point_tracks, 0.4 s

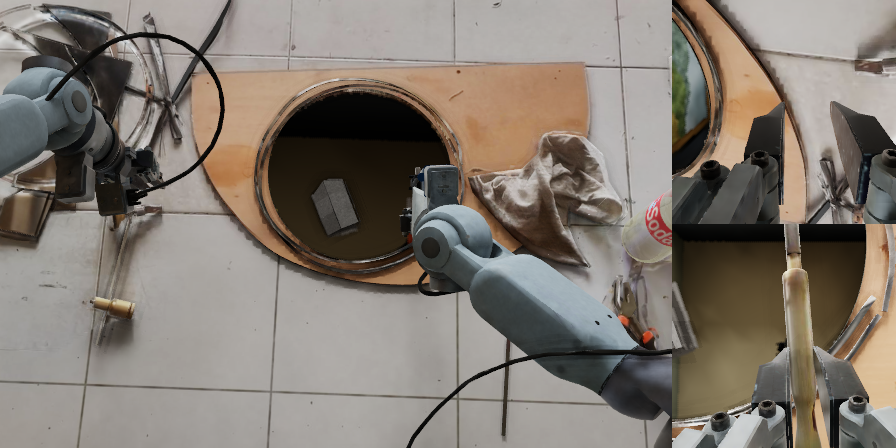R 139 -16 1279, -1 -13 99, 100 -3 1, 14. L -277 -58 1207, 22 26 94, -97 11 20, 24. Camera 1331, 0 -28 -96
0: (432.4, 223.4, 1.160)
1: (412.1, 214.2, 1.279)
2: (432.9, 213.6, 1.279)
10: (116.1, 159.7, 1.095)
11: (140.6, 187.9, 1.212)
12: (167.6, 184.5, 1.203)

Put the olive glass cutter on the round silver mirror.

0: (383.8, 176.9, 1.190)
1: (369.0, 172.3, 1.308)
2: (380.9, 170.4, 1.309)
10: (116.1, 159.8, 1.095)
11: (140.4, 188.0, 1.212)
12: (167.8, 184.6, 1.203)
